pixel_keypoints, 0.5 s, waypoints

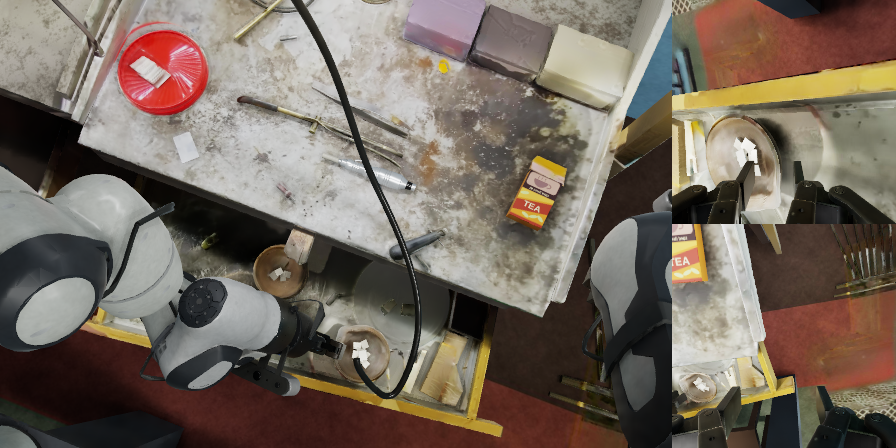R 367 110 814, -6 34 94, 88 47 -11, 66. L -11 218 1111, 47 32 82, -81 -21 54, 36. Camera 968, 0 -23 -97

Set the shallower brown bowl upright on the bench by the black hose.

R832592500752603500808648500 L467664519497678509506683526
